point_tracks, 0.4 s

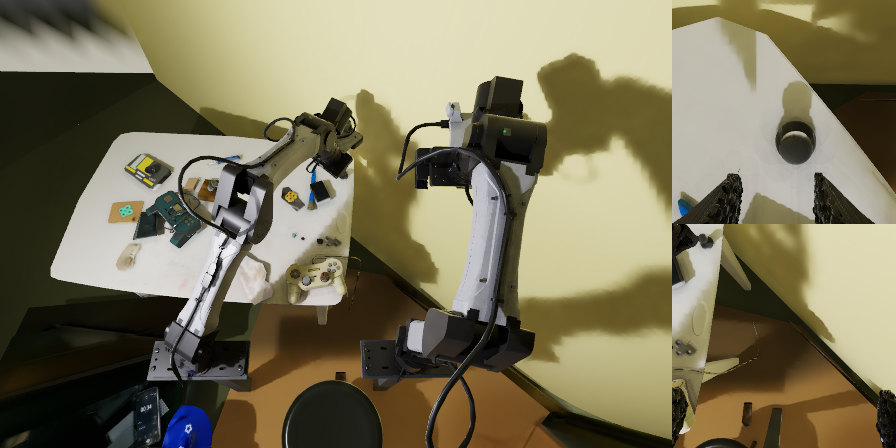R 202 -91 689, -6 3 100, 100 1 6, 94. L 4 -157 1021, 21 18 96, 74 61 -28, 37. Camera 862, 3 -49 -87
0: (470.6, 163.1, 0.569)
1: (413.5, 174.8, 0.685)
2: (473.1, 175.7, 0.692)
10: (327.0, 151.7, 0.906)
11: (345.0, 173.6, 1.013)
12: (329.7, 162.0, 1.029)

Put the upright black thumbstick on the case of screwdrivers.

0: (470.6, 163.0, 0.569)
1: (413.5, 174.8, 0.685)
2: (473.1, 175.6, 0.692)
10: (330.6, 151.4, 0.909)
11: (350.4, 171.9, 1.014)
12: (335.0, 160.8, 1.032)
